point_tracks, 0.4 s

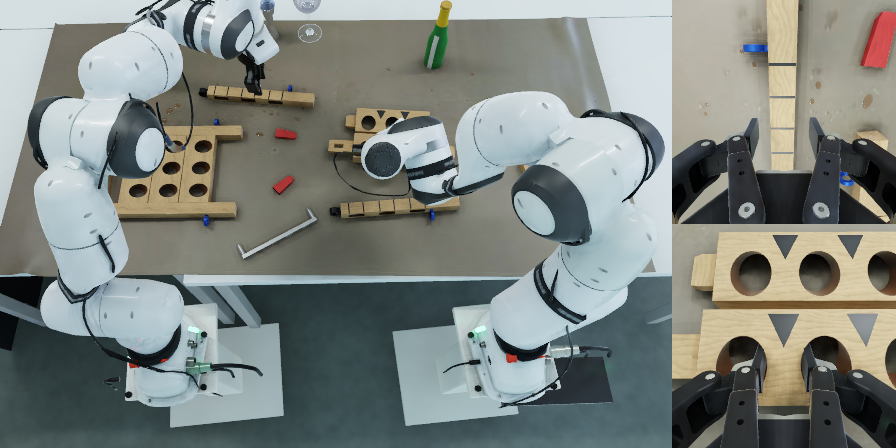R 111 -194 1309, 5 -21 98, 100 6 -4, 33. L -204 -372 1344, 2 39 92, -10 92 -39, 52. Camera 1160, -2 -39 -92
0: (380.7, 152.6, 1.192)
1: (368.8, 148.7, 1.310)
2: (389.3, 149.8, 1.308)
10: (251.6, 52.5, 1.233)
11: (257.1, 95.3, 1.330)
12: (261.5, 73.3, 1.358)

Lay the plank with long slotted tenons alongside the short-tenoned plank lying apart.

0: (381.0, 152.6, 1.192)
1: (375.9, 148.8, 1.309)
2: (383.7, 149.2, 1.308)
10: (251.6, 52.5, 1.233)
11: (257.0, 95.3, 1.330)
12: (261.4, 73.2, 1.358)
